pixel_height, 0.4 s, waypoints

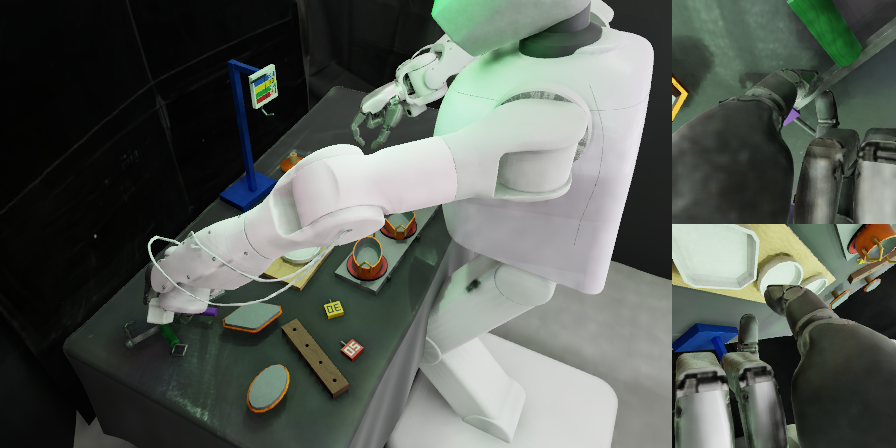R 69 740 1096, -22 87 -43, 92 3 -39, 19, tips -42 -82 196, -40 -107 195, -24 -79 95, -4 -81 90, 15 -87 80. L -330 836 636, -24 95 -19, -62 -1 78, 6, tips -39 89 191, -41 103 191, -25 78 98, -4 80 93, 15 85 83. Camera 870, -1 68 73, 100 2 0

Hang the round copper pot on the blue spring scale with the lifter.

R368144130500500500503t500499500i500501500 L169295105526493497494r500500500
